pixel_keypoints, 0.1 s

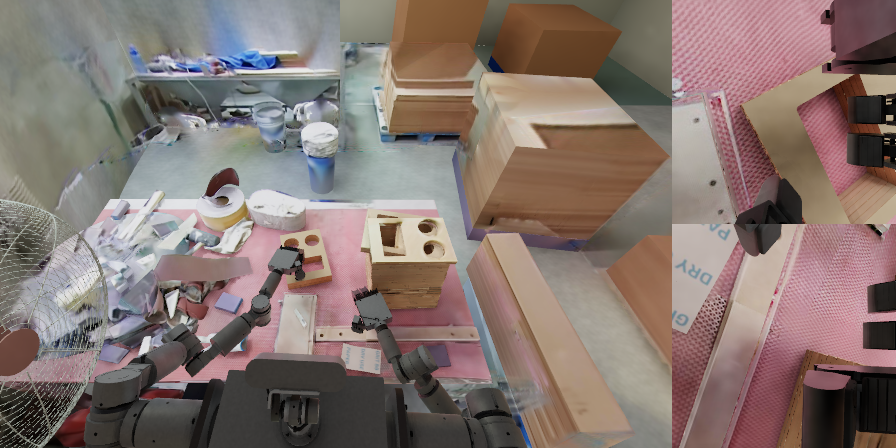R 99 345 1149, -13 61 78, -23 75 -63, 80, tips -59 -48 146, -84 -142 146, -58 -157 143, -6 -90 64. L -165 203 1327, 27 74 62, -19 -59 78, 50, tips -57 80 131, -65 135 125, -42 160 128, -11 105 32. Camera 1216, 1 -67 -74

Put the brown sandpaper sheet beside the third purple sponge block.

R533617500528617503524658497t500500500i500500500m500500500r500500500 L452541498462559501463579493t501500500i500500500m500500500
